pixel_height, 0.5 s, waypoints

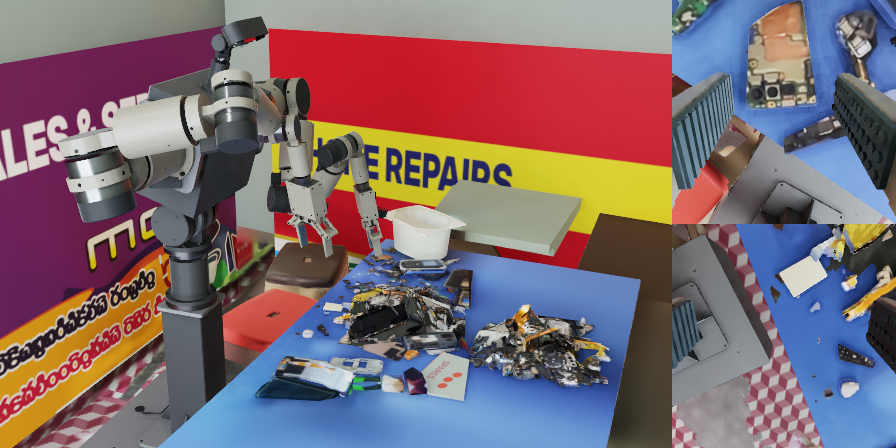R -46 678 1680, 15 98 15, 70 0 -71, 75. L 110 798 1994, 20 98 4, 19 0 -98, 50. Camera 833, 0 34 94, 100 0 0

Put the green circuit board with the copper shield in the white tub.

R317250155500500500501 L377254015500497500501
